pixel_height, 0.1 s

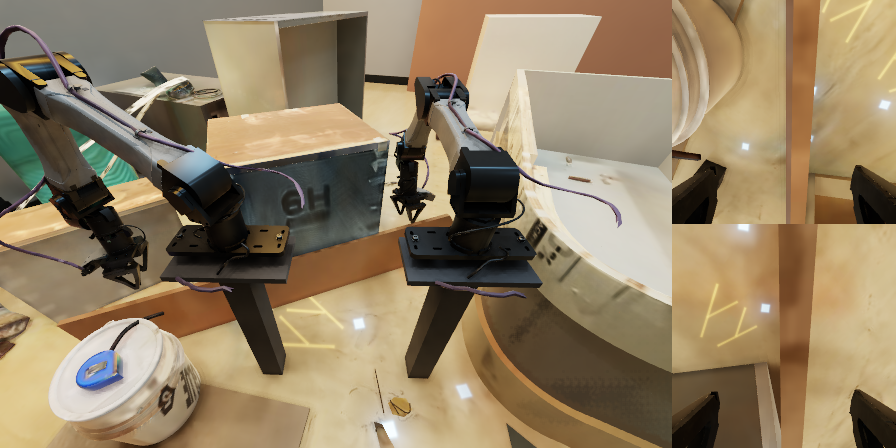R 244 585 740, 7 98 -19, 35 -20 -91, 69. L -524 538 440, 6 99 -14, -35 16 92, 68. Camera 802, -1 64 77, 100 1 0

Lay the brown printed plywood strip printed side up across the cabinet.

R407215219501500500499 L145279244496500498499
